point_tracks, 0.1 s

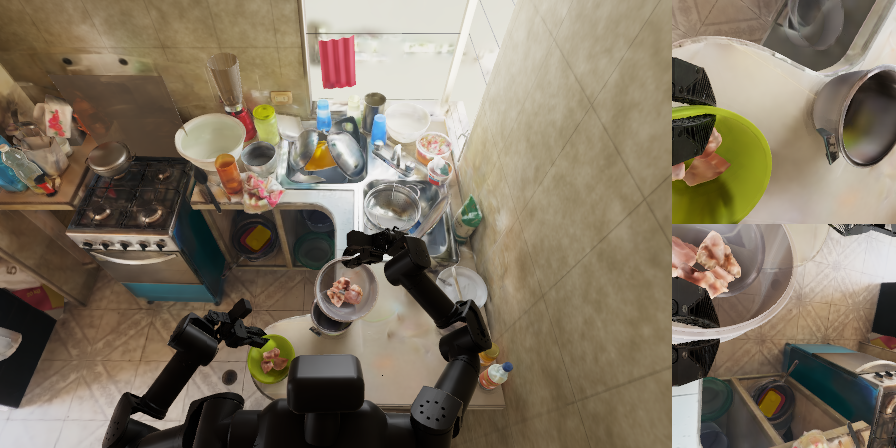R 30 123 1306, -58 30 75, 0 -93 37, 9. L -244 404 1332, 61 37 70, 41 61 -68, 6. Camera 1411, -1 -57 -82
0: (367.2, 251.2, 1.215)
1: (344.7, 264.0, 1.300)
2: (344.6, 255.8, 1.311)
10: (239.3, 333.6, 1.248)
11: (267.3, 342.4, 1.324)
12: (265.2, 336.3, 1.341)

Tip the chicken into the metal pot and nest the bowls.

0: (360.4, 245.9, 1.222)
1: (338.2, 256.5, 1.310)
2: (338.0, 250.8, 1.317)
10: (239.3, 333.6, 1.248)
11: (267.0, 341.7, 1.326)
12: (265.4, 337.0, 1.339)
